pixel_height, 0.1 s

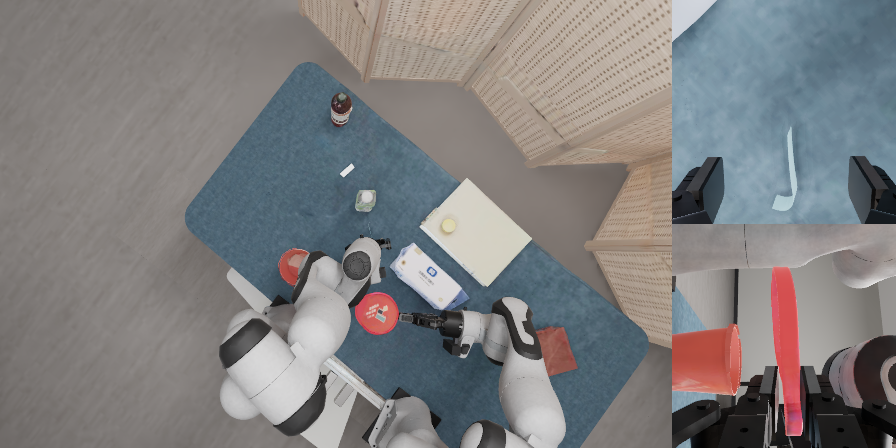R 202 1238 -214, -99 -3 14, 3 -100 0, 12. L 113 1350 -3, 18 97 16, -97 21 -15, 62. Camera 1433, 0 100 4, 100 0 0

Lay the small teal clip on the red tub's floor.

R406318195500500500488 L372242070500500500463
